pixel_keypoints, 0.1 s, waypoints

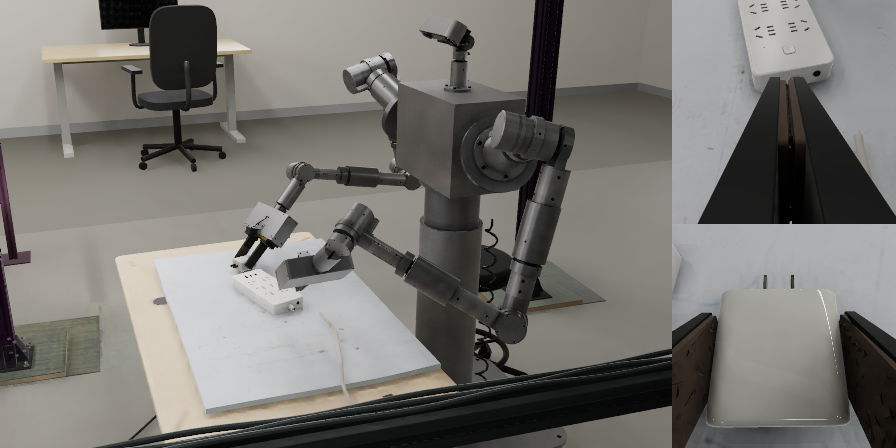R -249 99 2115, -55 82 -16, -61 -27 74, 47. L -84 138 1767, -31 33 89, 92 -13 37, 0. Camera 851, 0 -94 -34

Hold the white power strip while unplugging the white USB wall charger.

R434504501411560509407555494 L479568502467589502459591502
